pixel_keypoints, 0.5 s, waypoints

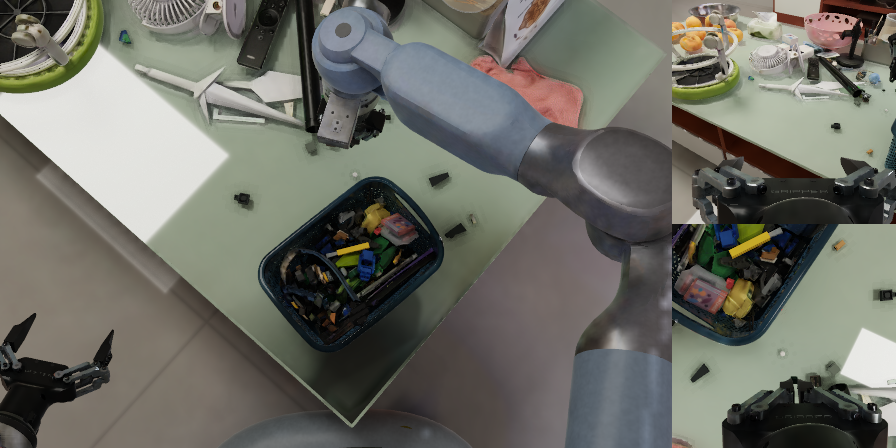R 22 -122 1252, 0 25 97, -96 -27 8, 6. L -337 126 1082, 18 -61 77, 98 19 -8, 103. Camera 1285, 0 -25 -97

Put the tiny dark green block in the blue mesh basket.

R524347463529396467515391466
